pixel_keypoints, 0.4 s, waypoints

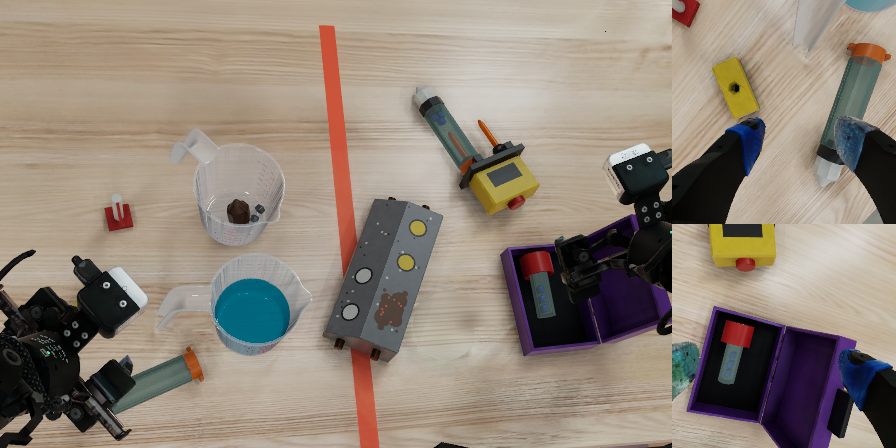R 275 7 864, -19 -18 97, 93 -35 11, 88. L -217 113 783, 18 -3 98, 69 72 -10, 45. Camera 865, 18 -38 -91

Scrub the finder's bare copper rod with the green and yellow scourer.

R763458602650467568729414594 L165717521266665517203607509
